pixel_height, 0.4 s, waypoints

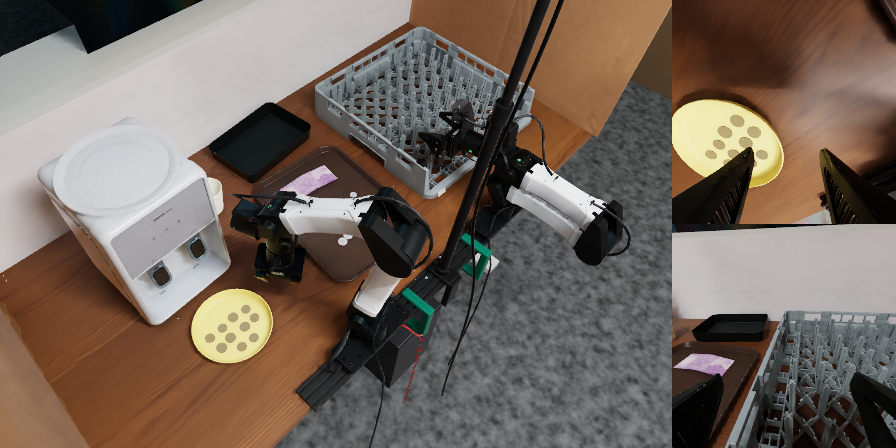R 259 946 1023, -78 8 63, 63 2 78, 93. L -117 1027 610, -7 100 1, 99 7 -11, 49. Camera 1134, 1 80 60, 100 -1 0

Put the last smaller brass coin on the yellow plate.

R433126188500500500500 L279278112499499503501
